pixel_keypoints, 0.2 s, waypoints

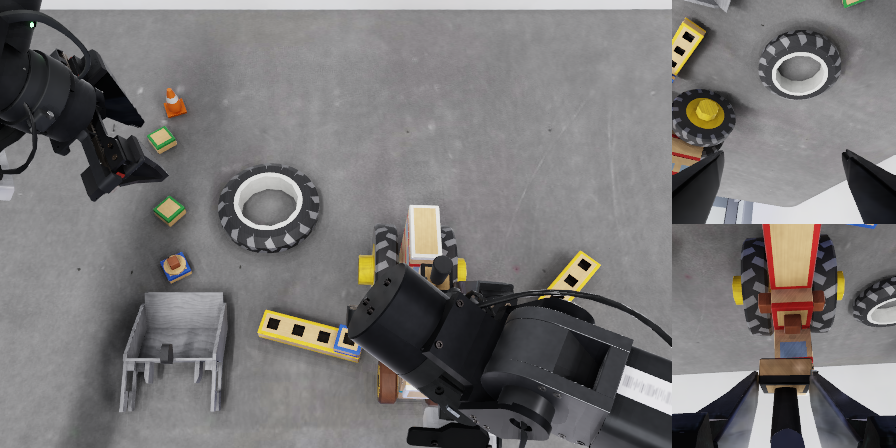R 98 61 571, 2 -23 97, -100 -8 0, 30. L -187 -77 585, 45 24 86, -46 -76 46, 74. Camera 716, 1 -51 -86

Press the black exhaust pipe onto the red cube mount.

R614680519605601515584599515 L205305500296334502328438498
